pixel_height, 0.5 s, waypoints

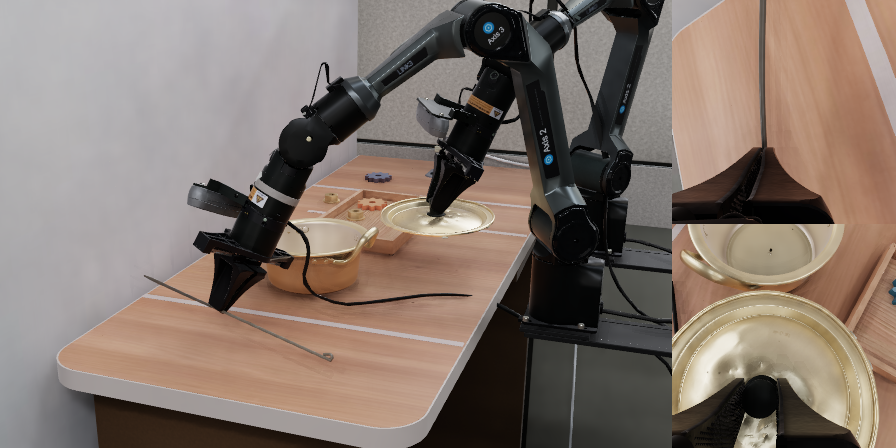R 144 370 1236, -46 89 -4, -11 -1 99, 22. L -145 434 1020, -47 87 -13, 55 40 73, 3. Camera 484, 0 31 95, 100 0 0

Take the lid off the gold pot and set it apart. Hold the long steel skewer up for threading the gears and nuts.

R454237055499501501478 L212264086489523528497
